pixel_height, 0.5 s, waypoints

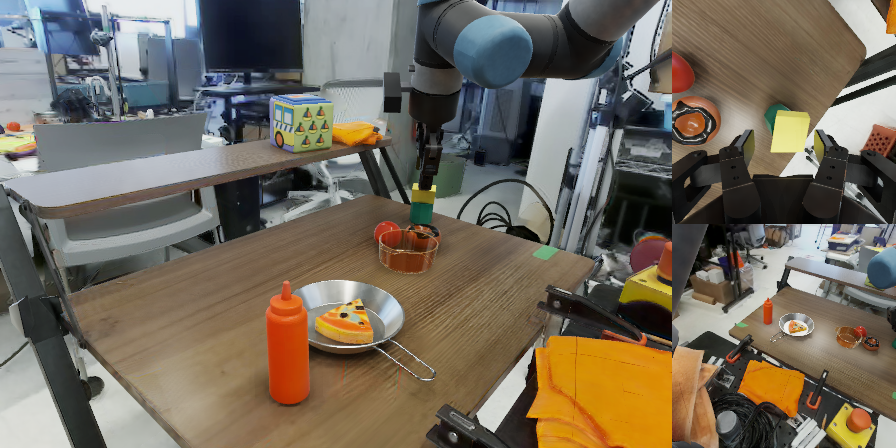R 160 202 766, 5 95 31, 5 -31 95, 54. Camera 302, 2 37 93, 100 -4 0

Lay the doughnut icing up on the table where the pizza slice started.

R427190090467410490524
